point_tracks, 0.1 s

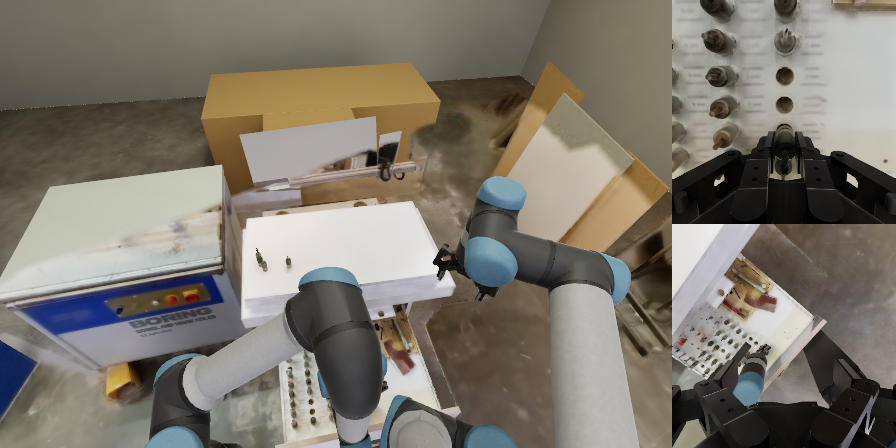R 292 149 788, 0 71 71, 77 45 -44, 85. L 103 578 1119, -1 68 73, 98 -13 13, 17. Camera 987, 0 -69 -73
0: (474.2, 254.2, 0.703)
1: (438.9, 275.2, 0.811)
2: (480.5, 298.9, 0.765)
10: (369.3, 383.8, 1.032)
11: (371.9, 394.6, 1.122)
12: (361.1, 396.8, 1.117)

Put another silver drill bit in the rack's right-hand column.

10: (369.0, 384.5, 1.035)
11: (369.0, 395.8, 1.123)
12: (363.2, 397.0, 1.121)
